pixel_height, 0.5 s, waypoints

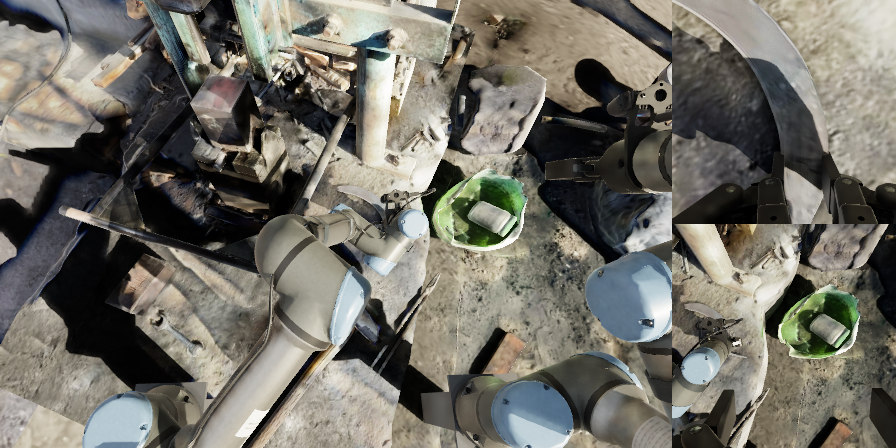R 406 553 346, 0 89 47, 100 -1 2, 87. L 184 1167 531, -7 91 42, 99 0 17, 26. Camera 1179, 1 91 41, 100 -1 0

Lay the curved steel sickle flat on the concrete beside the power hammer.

L388223012500500500523
